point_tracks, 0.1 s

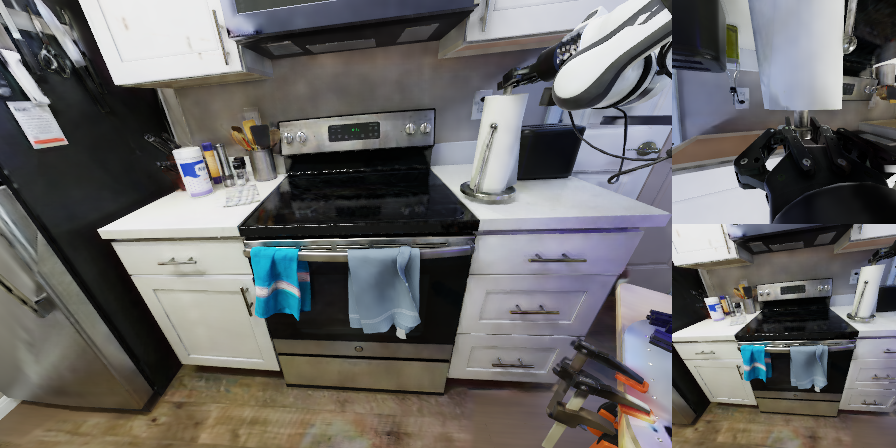R 498 -403 703, -15 -16 98, -98 15 -13, 37. Camera 343, -8 -89 -45
0: (550.1, 65.2, 0.586)
1: (516.7, 84.2, 0.707)
2: (499.3, 85.8, 0.699)

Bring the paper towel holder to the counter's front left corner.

0: (563.6, 65.7, 0.554)
1: (520.4, 86.0, 0.672)
2: (513.7, 86.6, 0.669)
